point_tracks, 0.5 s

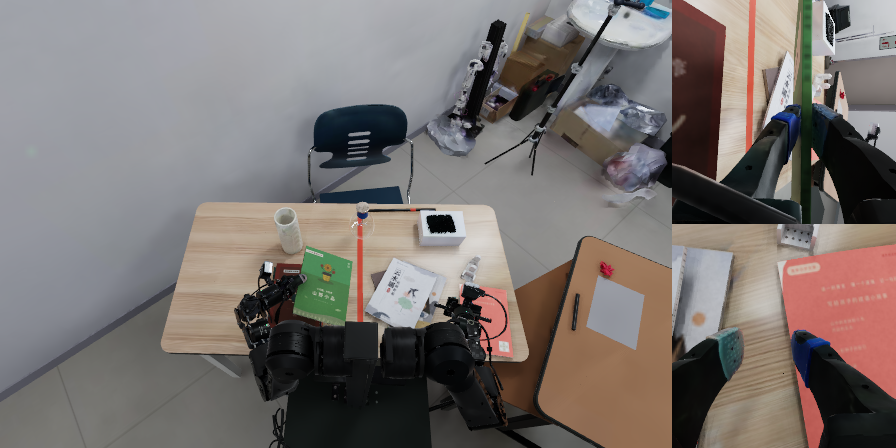R 398 248 1167, 24 -19 95, 95 26 -18, 30. L -99 167 1125, 73 -34 60, 42 -47 -78, 6. Camera 1218, -2 -53 -85
0: (464.0, 317.8, 1.053)
1: (452.4, 299.1, 1.172)
2: (468.3, 303.8, 1.163)
10: (271.4, 295.7, 1.053)
11: (305.3, 276.5, 1.115)
12: (302.4, 279.5, 1.135)

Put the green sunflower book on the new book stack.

0: (464.0, 317.8, 1.053)
1: (452.4, 299.2, 1.172)
2: (468.2, 303.8, 1.163)
10: (254.9, 299.4, 1.046)
11: (288.5, 279.1, 1.113)
12: (286.2, 281.3, 1.129)
